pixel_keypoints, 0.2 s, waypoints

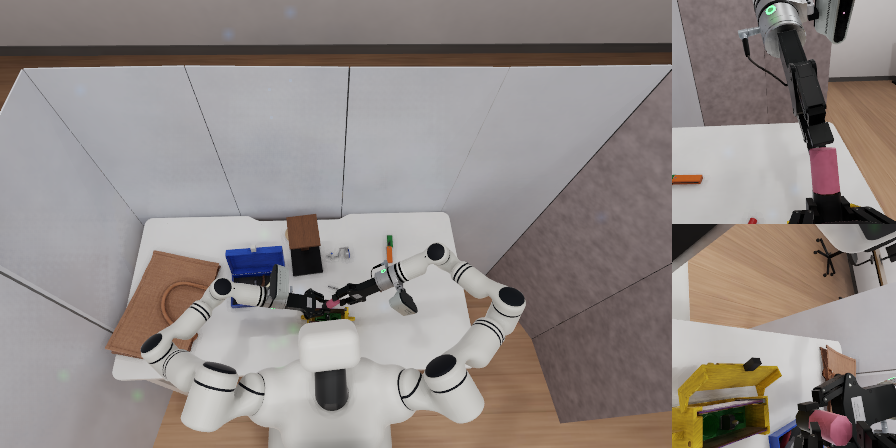R 12 223 1195, -83 41 38, -55 -48 -69, 36. L -31 251 1235, 87 21 44, 3 87 -48, 24. Camera 1395, 2 -49 -87

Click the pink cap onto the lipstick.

R537588485511616495497606492 L454614500490626505490616496
